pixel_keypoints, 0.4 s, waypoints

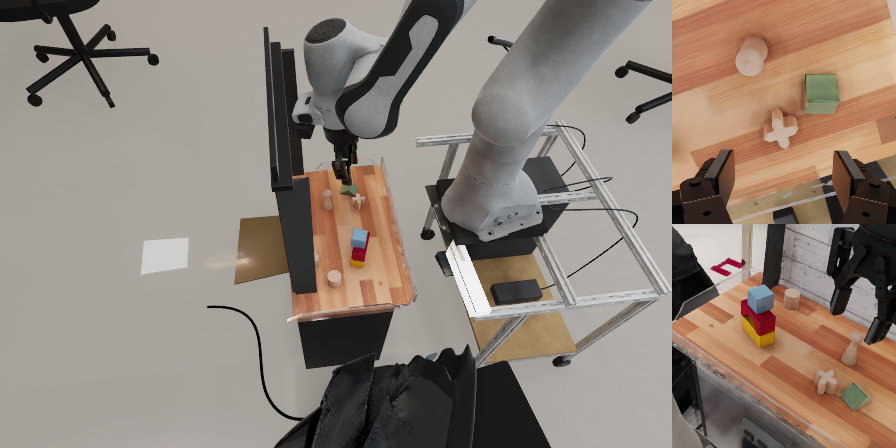R 30 -122 934, 15 57 81, 22 -82 53, 55. Camera 819, 1 -57 -82

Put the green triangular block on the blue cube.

R504362569509436562515405557
